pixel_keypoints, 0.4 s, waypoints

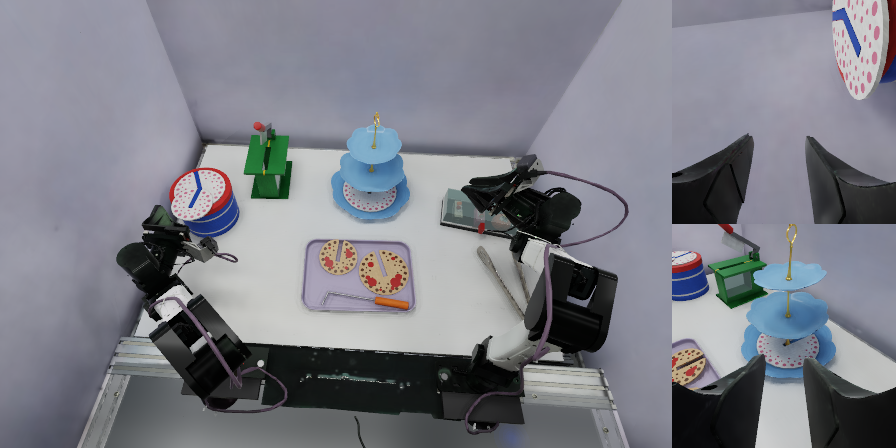R 326 -95 854, -75 -61 26, 66 -62 44, 31. L -421 -22 862, 4 -80 60, -12 59 80, 43. Camera 921, 1 -56 -83

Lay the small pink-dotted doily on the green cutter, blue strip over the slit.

R677486500627451498640432501 L323561552344516553338495567
